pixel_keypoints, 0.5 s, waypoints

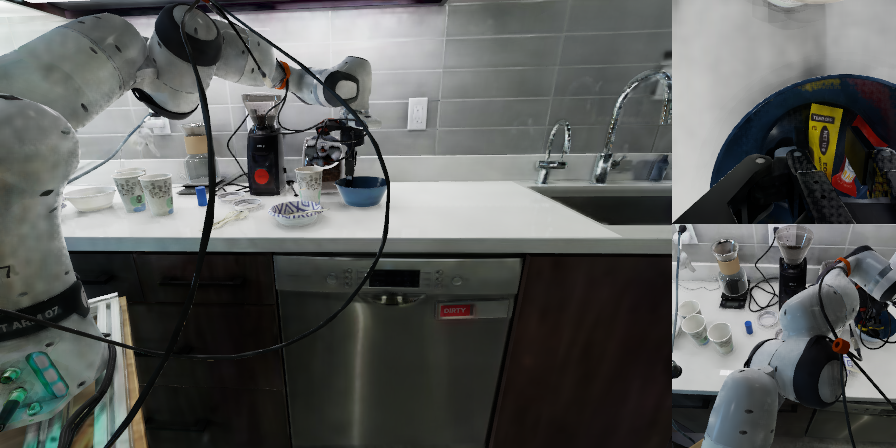R 43 -134 1029, -4 92 40, 9 -40 91, 32. Camera 301, -2 -94 -34

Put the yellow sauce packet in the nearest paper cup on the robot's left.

R519404526515464522517456528
